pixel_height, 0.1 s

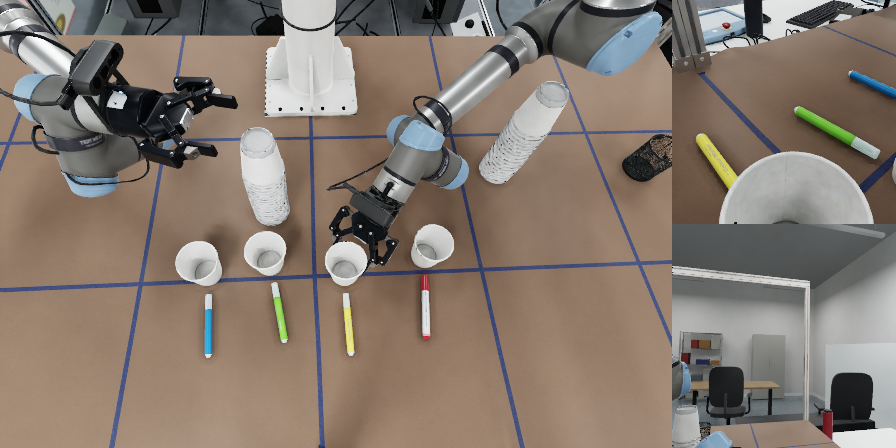R -139 429 346, 97 -9 -21, -21 0 -98, 88. L 58 754 251, -45 65 -61, -81 0 59, 79. Camera 825, 4 91 41, 100 -5 0

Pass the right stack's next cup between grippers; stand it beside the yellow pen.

R227126396500500500500 L347263061500501499508
